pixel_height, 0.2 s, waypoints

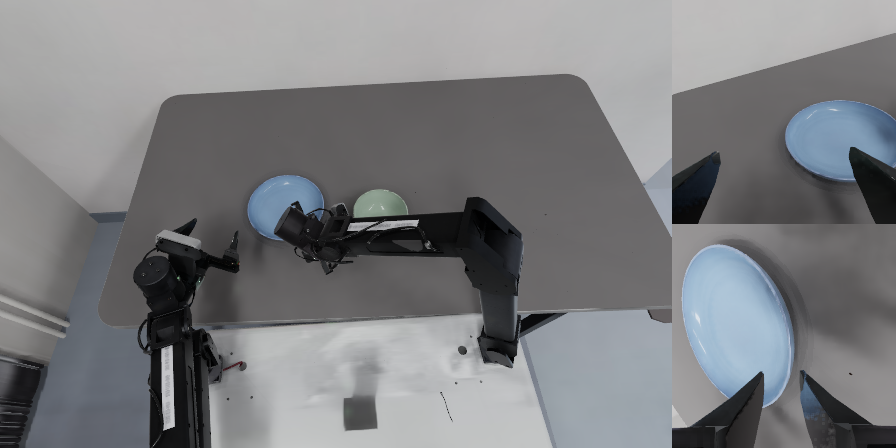R -91 771 396, -27 79 55, 37 61 -70, 25. L -273 689 370, 24 24 94, 95 12 -27, 90. Camera 843, -2 88 48, 100 2 0

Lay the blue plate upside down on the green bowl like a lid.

R305237068498499499501 L215229154
